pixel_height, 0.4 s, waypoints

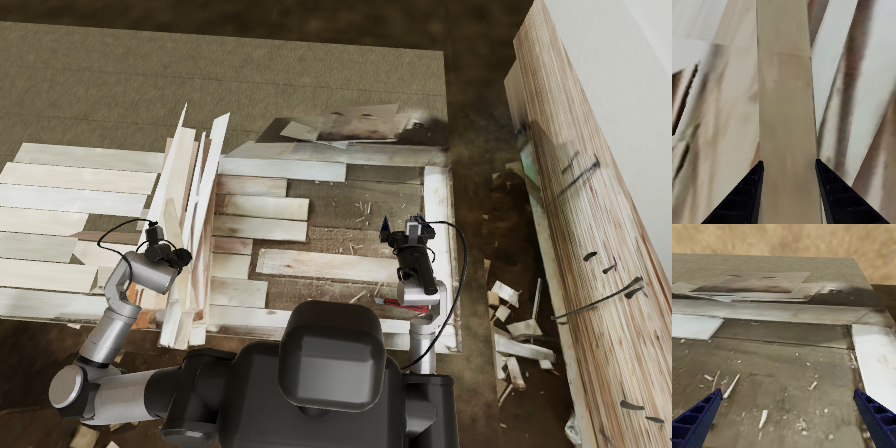R 228 1029 496, -8 26 96, 100 0 8, 103. L -483 1071 368, -17 87 47, 94 0 34, 43. Camera 1141, 1 91 42, 100 -1 0

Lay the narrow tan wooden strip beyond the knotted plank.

L173254108500500500482
